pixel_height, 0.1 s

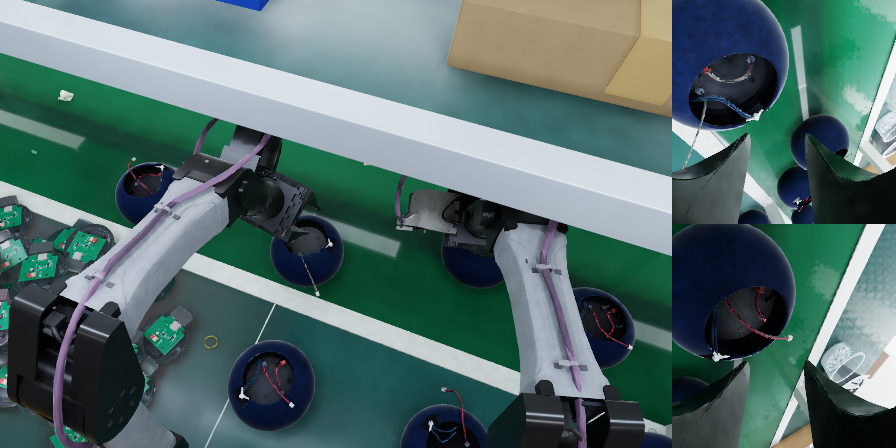R 257 652 397, 6 86 50, 10 -50 86, 40. L -51 652 408, 26 87 41, 46 -49 74, 41. Camera 809, 0 85 52, 100 0 0

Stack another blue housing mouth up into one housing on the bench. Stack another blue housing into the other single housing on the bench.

R489223141500500500501 L309219140500500500501
